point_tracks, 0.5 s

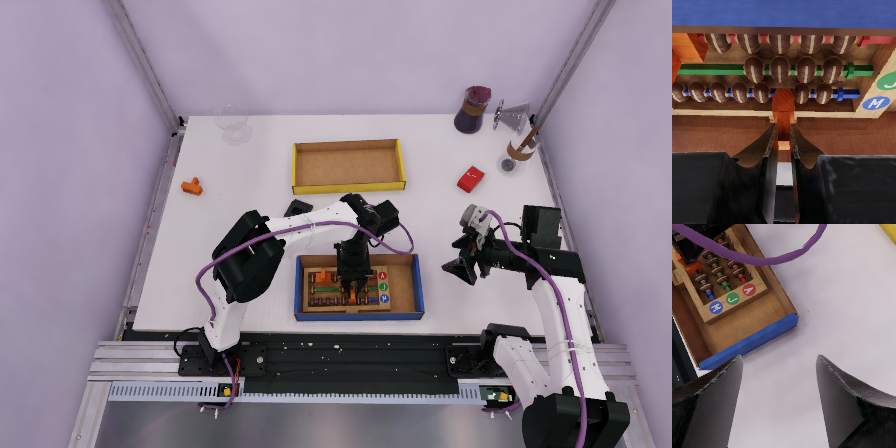R 251 68 869, -76 -12 63, 48 -76 43, 58. L 39 160 953, 0 61 79, 100 -2 2, 9. Camera 966, -2 -49 -87
0: (508.4, 265.5, 0.793)
1: (444.8, 269.6, 0.852)
2: (457.4, 241.2, 0.886)
10: (354.4, 264.3, 0.857)
11: (358.6, 290.7, 0.953)
12: (346.3, 290.9, 0.952)

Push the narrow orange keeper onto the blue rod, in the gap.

0: (508.3, 265.6, 0.793)
1: (444.7, 269.7, 0.852)
2: (457.4, 241.3, 0.886)
10: (353.5, 266.1, 0.865)
11: (355.9, 292.1, 0.961)
12: (347.6, 292.3, 0.960)
